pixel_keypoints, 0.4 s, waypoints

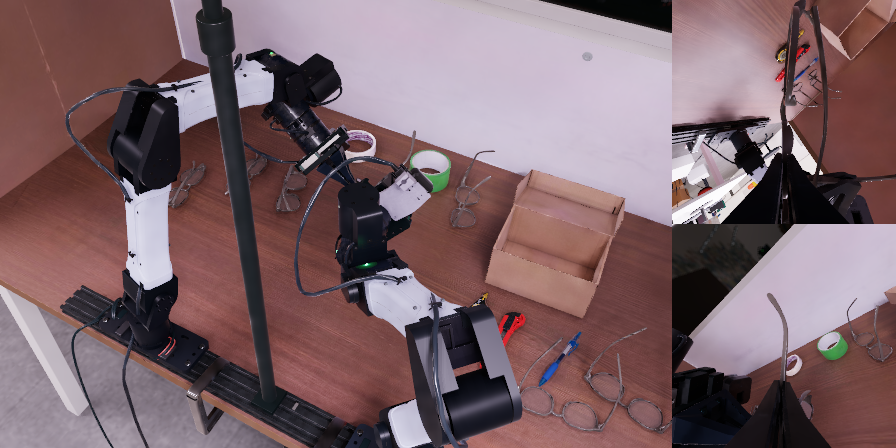R 84 -70 1089, 30 -63 72, 71 65 27, 4. L 27 -67 1143, 64 76 12, 76 -61 -20, 3. Camera 1021, 0 -70 -72

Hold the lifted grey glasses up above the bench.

R530511504539429503558454506 L472360503520437504513447502
